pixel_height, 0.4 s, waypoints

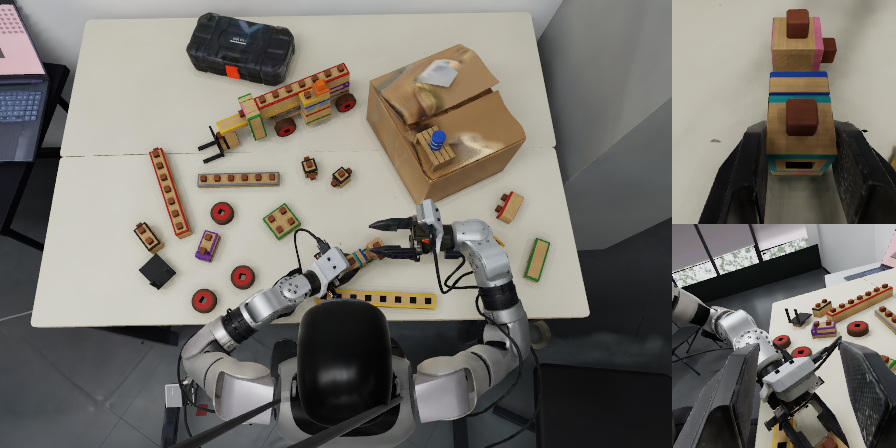R 63 818 249, -100 -1 0, -1 27 96, 45. L 21 998 246, 73 50 46, 53 0 -85, 31. Camera 1034, -1 95 32, 100 1 0

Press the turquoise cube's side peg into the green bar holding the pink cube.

R376238216500500500501 L351264035500500500516
